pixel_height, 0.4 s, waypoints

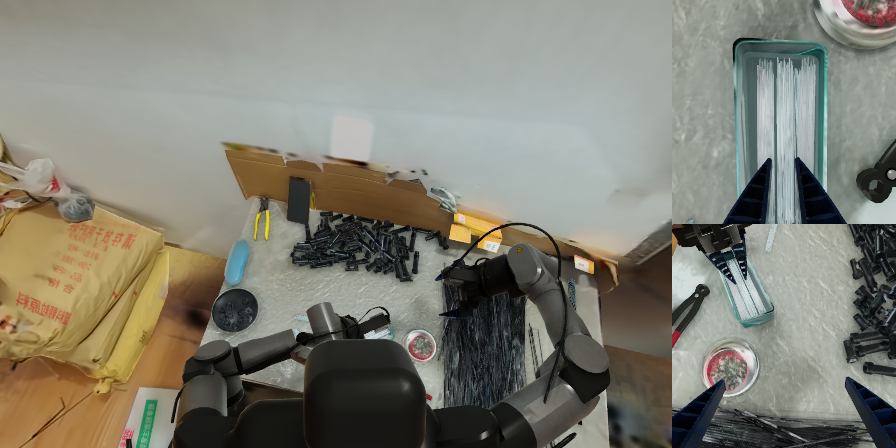R 311 1141 417, -59 81 0, 0 0 100, 98. L 98 1282 330, 40 90 18, 42 0 -91, 18. Camera 1313, 1 87 49, 100 -2 0

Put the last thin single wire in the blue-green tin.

R442296172500500500499 L359338060500500499499
